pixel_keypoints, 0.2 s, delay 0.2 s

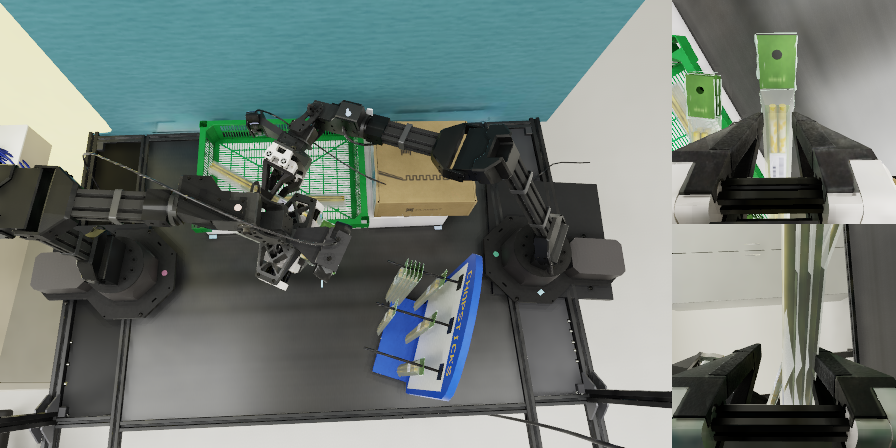R -132 -41 862, -48 86 -16, 7 22 97, 33. L -51 54 802, 30 36 88, -41 89 -22, 21. Camera 1032, 0 -33 -95

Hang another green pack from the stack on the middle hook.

R462389500429463506434472494 L431543499477584477481567471
